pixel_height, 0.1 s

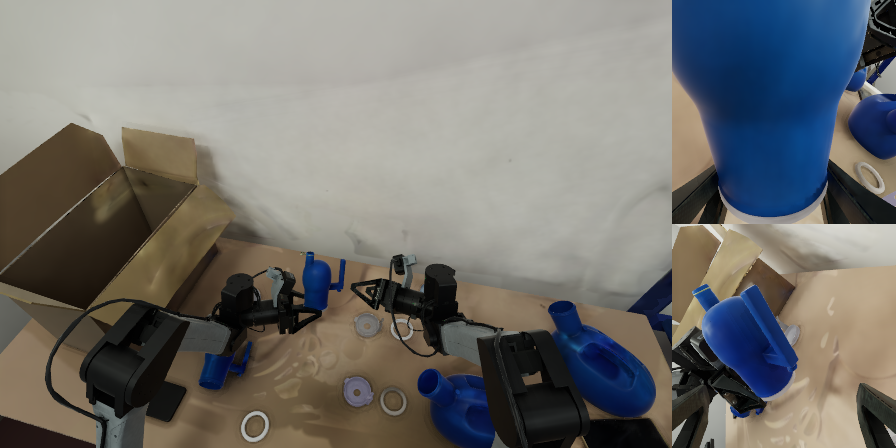R 64 711 462, -87 21 45, 42 80 42, 92. L -58 764 447, 95 19 23, 29 -44 -85, 56. Camera 864, 0 73 69, 100 0 0

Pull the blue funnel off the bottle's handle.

R348282169542477503501 L313307100500500500459
